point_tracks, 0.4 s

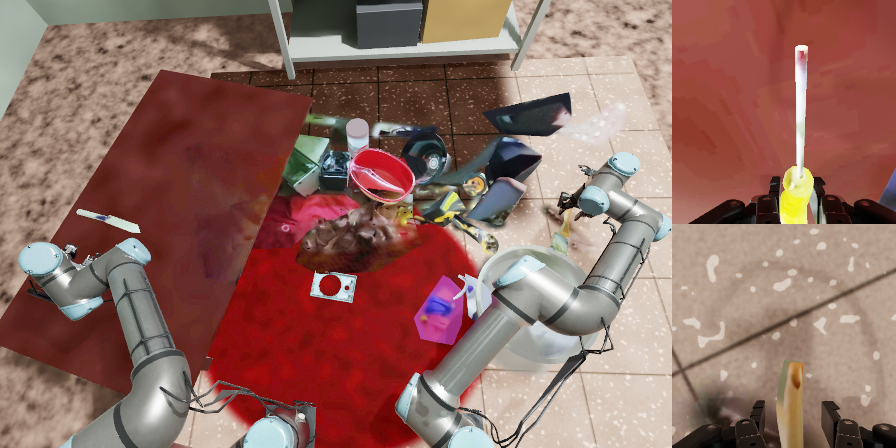R 837 -35 1310, 6 45 89, 89 38 -25, 50. L -795 131 1068, -47 18 86, -31 88 -36, 27. Camera 1266, -8 -40 -91
0: (587.6, 197.2, 1.203)
1: (559.1, 210.7, 1.319)
2: (579.4, 218.0, 1.301)
10: (56.9, 265.3, 0.965)
11: (59.9, 276.2, 1.060)
12: (69.2, 261.4, 1.077)

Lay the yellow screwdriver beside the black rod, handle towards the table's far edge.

0: (587.3, 197.3, 1.204)
1: (564.6, 212.9, 1.314)
2: (573.2, 216.0, 1.307)
10: (57.4, 265.3, 0.966)
11: (56.8, 281.8, 1.055)
12: (73.1, 255.9, 1.084)
